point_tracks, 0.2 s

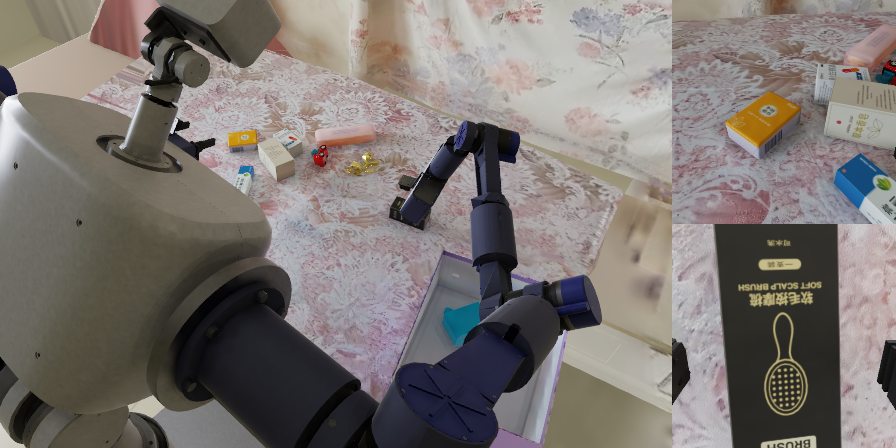R 171 -39 1213, -20 41 89, 50 -74 45, 65. L -313 -203 1244, 63 -34 70, 75 50 -43, 82. Camera 946, -1 -65 -76
0: (432.9, 180.4, 1.106)
1: (405.0, 220.8, 1.194)
2: (421.9, 192.5, 1.232)
10: (151.4, 147.0, 1.159)
11: (212.0, 144.0, 1.222)
12: (182.8, 124.7, 1.266)

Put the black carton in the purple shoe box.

0: (432.2, 181.3, 1.110)
1: (405.1, 220.6, 1.199)
2: (420.8, 194.3, 1.234)
10: (151.4, 147.1, 1.159)
11: (212.0, 144.1, 1.222)
12: (182.8, 124.8, 1.266)
